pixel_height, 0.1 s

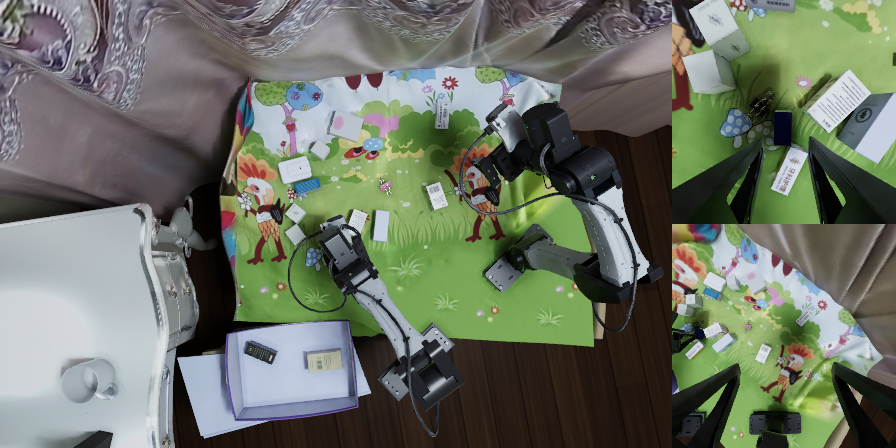R 324 962 238, -35 86 36, 72 0 69, 98. L 13 1220 37, -12 95 30, 92 0 39, 49. Camera 1288, 0 100 8, 100 0 0

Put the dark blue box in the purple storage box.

R493147327 L341249061500501499506
